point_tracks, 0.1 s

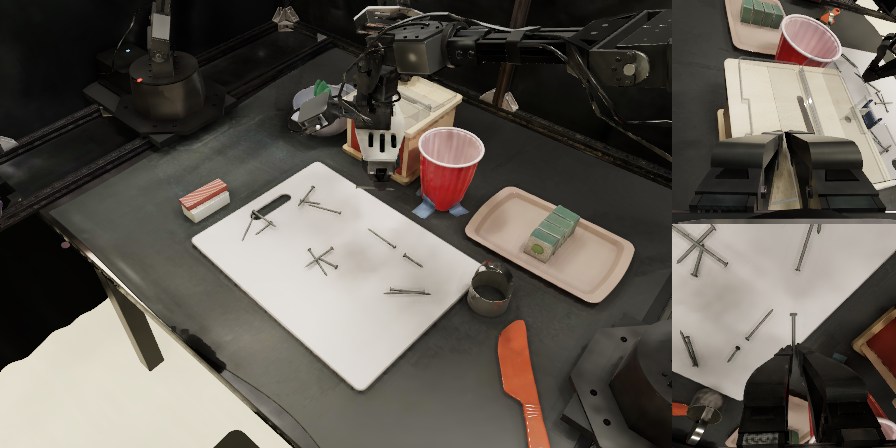R 65 -61 815, -1 70 71, 6 -71 70, 2. L 121 -258 951, 24 96 -14, -79 11 -61, 0. Camera 619, 0 -70 -71
0: (385.5, 115.4, 0.730)
1: (379.8, 188.3, 0.807)
2: (379.8, 178.6, 0.823)
10: (387.6, 13.3, 0.968)
11: (401.2, 75.5, 0.945)
12: (409.4, 76.1, 0.958)

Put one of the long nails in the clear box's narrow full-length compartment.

0: (387.3, 102.5, 0.723)
1: (380.9, 176.7, 0.801)
2: (381.6, 168.1, 0.815)
10: (386.3, 17.1, 0.972)
11: (398.2, 79.7, 0.950)
12: (406.4, 80.4, 0.962)
